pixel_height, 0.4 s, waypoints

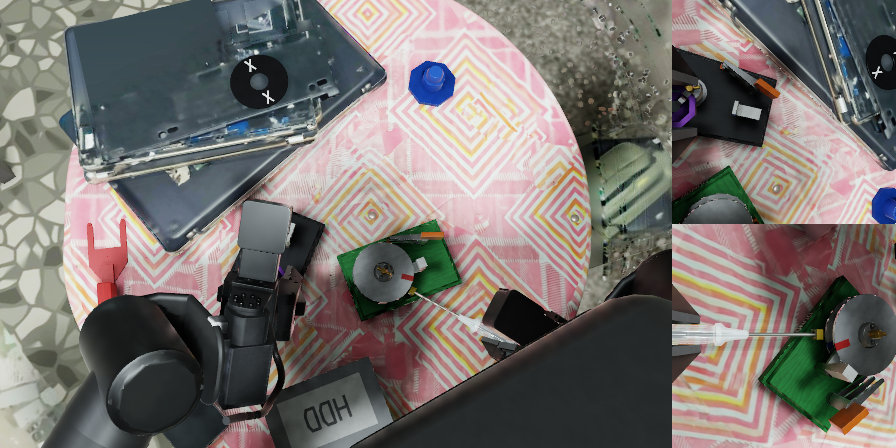R 211 869 39, -37 91 21, 49 -1 87, 16. L -78 799 109, 4 90 44, 99 3 -16, 33. Camera 910, 0 98 21, 100 0 0

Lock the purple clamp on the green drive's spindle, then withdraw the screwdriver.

R499337041500500500495 L341273104500451497489
